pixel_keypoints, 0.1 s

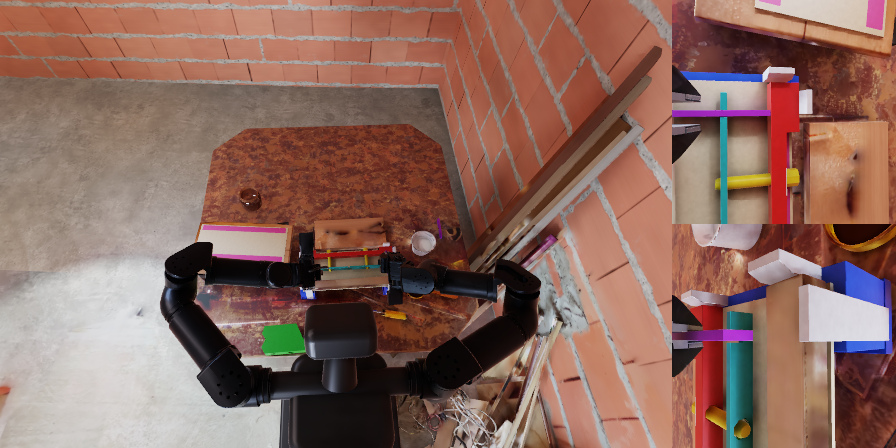R 188 117 1316, -2 -17 98, -100 5 -2, 6. L -90 178 1276, -1 17 99, 100 -5 2, 17. Camera 1328, -1 -50 -87

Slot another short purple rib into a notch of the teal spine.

R556562501552548501548549501 L473573500481574500468575500
